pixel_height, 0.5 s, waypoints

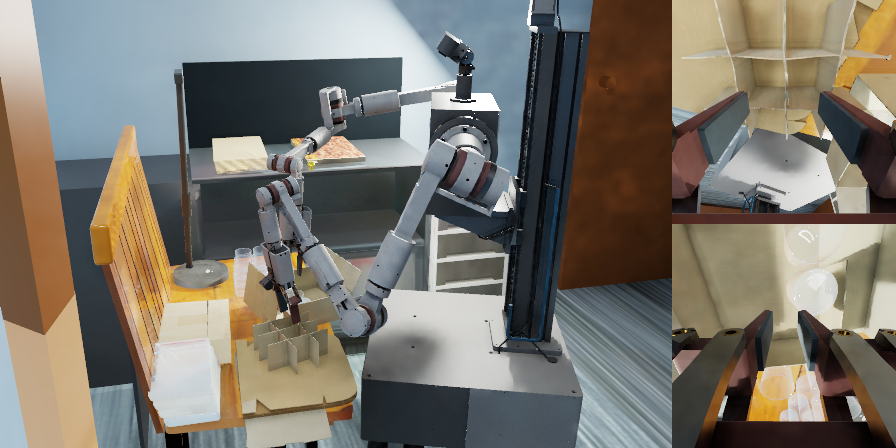R -122 792 1769, -4 100 0, -92 -4 -38, 23. L -114 771 1463, 16 98 8, -49 1 87, 62. Camera 897, 0 34 94, 100 0 0

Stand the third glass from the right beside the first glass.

R303280109498486498501 L290315124500501500501
